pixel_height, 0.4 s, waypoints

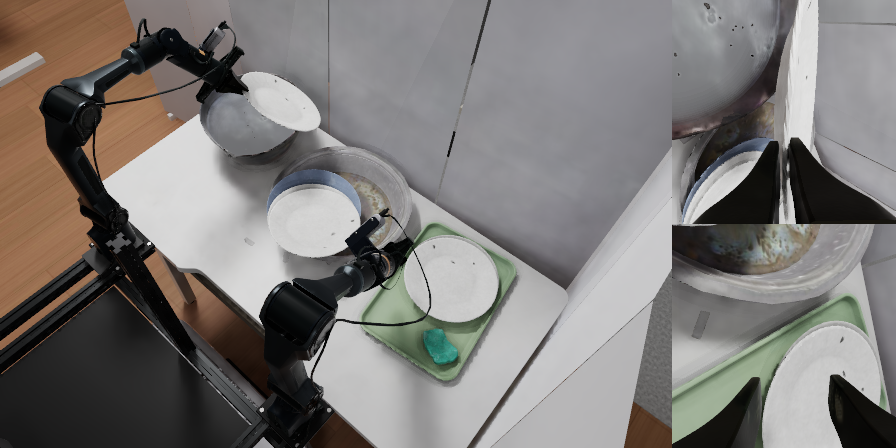R 120 1061 604, 29 79 55, 73 -55 41, 41. L -232 907 1004, 65 74 18, 68 -67 30, 6. Camera 1198, 0 83 55, 100 0 0

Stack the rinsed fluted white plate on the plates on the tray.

R381246152511498488499 L265097283501519490494
